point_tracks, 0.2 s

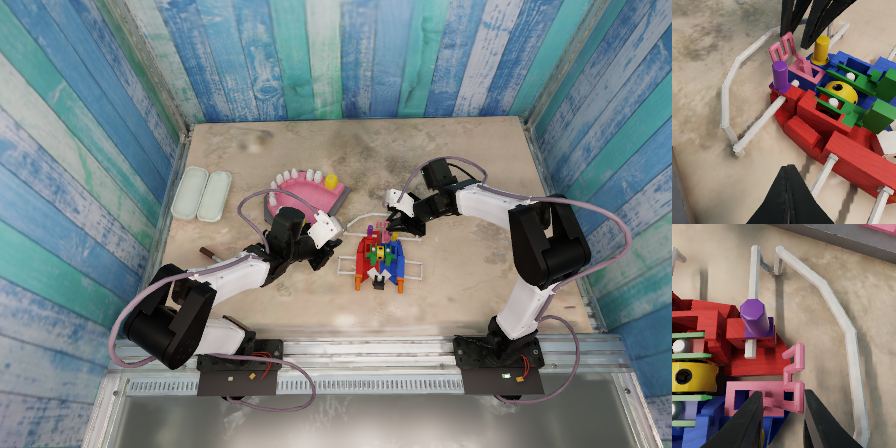R 146 1 995, -67 31 68, 12 -85 51, 21. L 4 47 942, 74 -8 67, 49 74 -45, 0. Camera 924, -2 -50 -86
0: (428.0, 209.3, 0.913)
1: (390.3, 231.1, 0.984)
2: (391.0, 217.8, 1.005)
10: (299.7, 248.5, 0.862)
11: (339.7, 245.6, 0.938)
12: (335.8, 239.6, 0.947)

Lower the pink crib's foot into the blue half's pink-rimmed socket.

0: (441.6, 203.7, 0.870)
1: (400.5, 230.4, 0.935)
2: (402.6, 209.8, 0.970)
10: (299.7, 248.5, 0.862)
11: (339.7, 245.7, 0.938)
12: (335.8, 239.7, 0.947)
